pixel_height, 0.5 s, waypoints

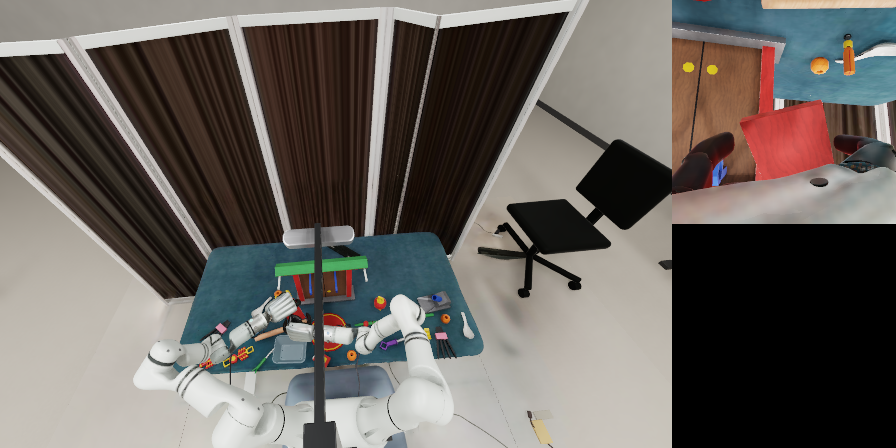R -201 1050 460, -23 53 82, -96 2 -28, 79, tips -1 84 130, -8 150 138, -14 82 80, -29 82 69, -48 84 66. L -235 1007 496, 1 89 45, 87 -23 44, 65, tips -2 85 124, 12 140 140, 14 82 76, 29 81 63, 47 85 58. Camera 1255, -3 73 69, 100 4 0

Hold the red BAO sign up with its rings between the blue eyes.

R311321217487514512506t500501500i500500500 L288305248500500500455t500499500i500499500
